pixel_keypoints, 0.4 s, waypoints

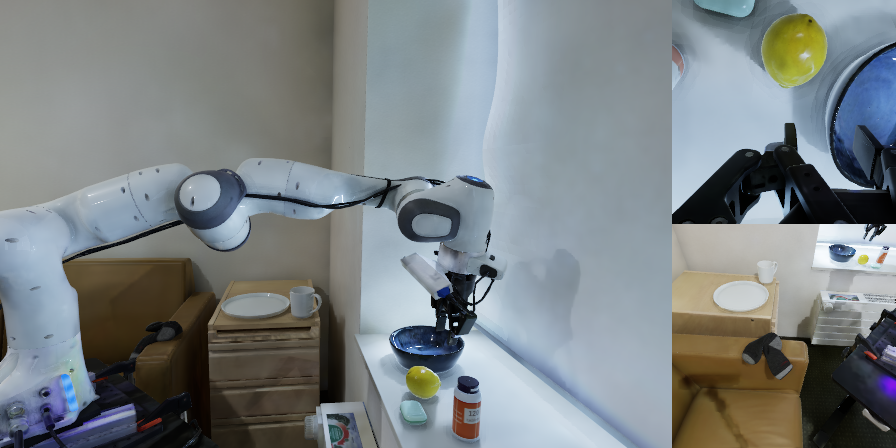R 240 238 831, -5 93 37, -26 -37 89, 47. Camera 482, 1 -99 -13

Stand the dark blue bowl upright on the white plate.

R617596526618680524599650527
